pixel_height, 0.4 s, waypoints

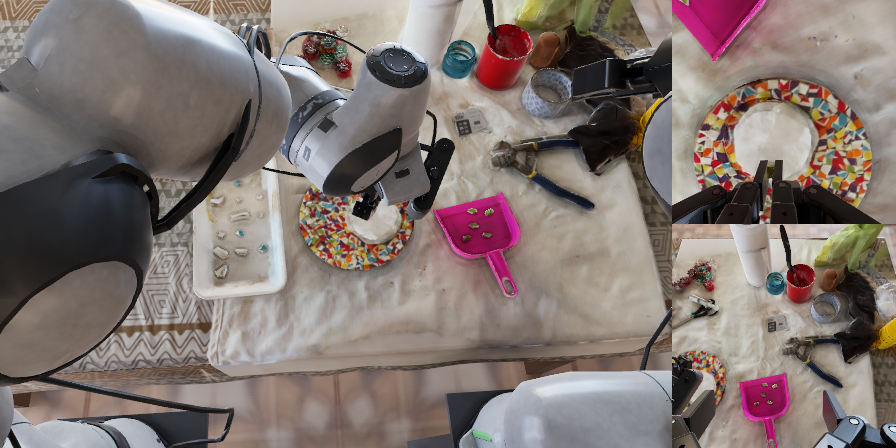R 320 463 373, -5 87 48, 100 1 7, 88. L 78 787 391, 1 100 1, -41 2 -91, 9. Camera 863, 2 91 41, 100 -2 0

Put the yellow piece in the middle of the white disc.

L376209048497500501491
